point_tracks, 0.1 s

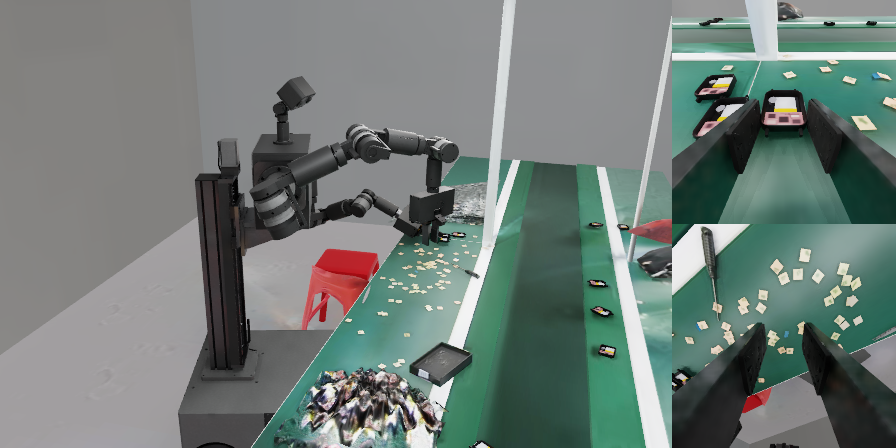R 297 49 1893, 0 94 35, -78 22 -59, 30. L 376 48 2211, 85 51 -13, -34 33 -88, 38. Base. Head -21 47. Camera 824, 0 -94 -34
0: (432.1, 203.5, 1.851)
1: (435.3, 237.7, 1.907)
2: (424.6, 241.4, 1.878)
10: (409.6, 220.4, 2.227)
11: (436.3, 239.7, 2.185)
12: (439.2, 234.2, 2.236)
base: (0.000, 0.000, 0.000)
head: (-0.360, 0.818)

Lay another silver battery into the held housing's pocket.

0: (432.1, 203.5, 1.851)
1: (435.4, 237.7, 1.908)
2: (424.5, 241.4, 1.878)
10: (410.1, 221.0, 2.227)
11: (437.1, 239.7, 2.190)
12: (439.5, 235.3, 2.231)
head: (-0.358, 0.817)
